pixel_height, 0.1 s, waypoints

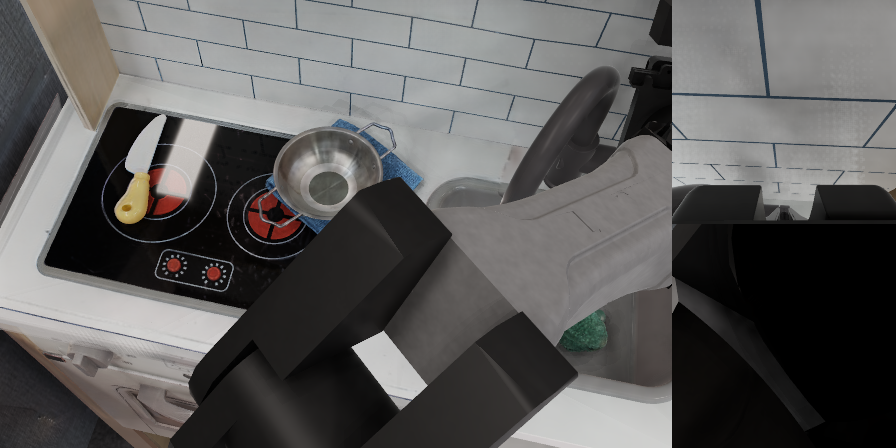R 255 523 360, 13 53 84, 99 2 -17, 6. Camera 597, 0 88 48, 100 0 0

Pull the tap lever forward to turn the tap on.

R634154072510500496497
